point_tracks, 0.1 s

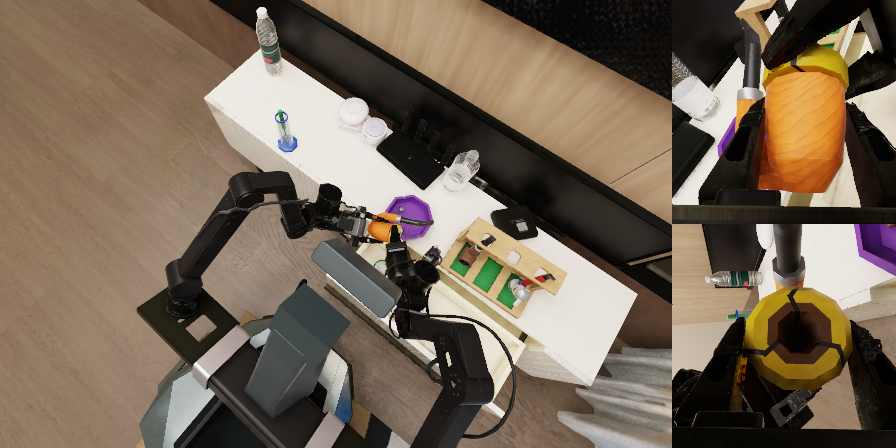R 152 32 881, -6 -80 59, 14 58 80, 56. L 128 21 891, 97 22 10, -23 97 6, 50. Camera 1140, 0 -33 -94
0: (402.7, 277.4, 0.810)
1: (394.3, 227.8, 0.850)
2: (394.4, 243.9, 0.911)
10: (340.4, 221.8, 0.879)
11: (381.3, 244.8, 0.894)
12: (387.6, 219.1, 0.889)

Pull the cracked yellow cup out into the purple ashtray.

0: (404.2, 276.4, 0.807)
1: (395.1, 231.7, 0.866)
2: (395.6, 239.2, 0.893)
10: (340.4, 221.7, 0.880)
11: (383.1, 237.1, 0.892)
12: (385.7, 226.8, 0.891)
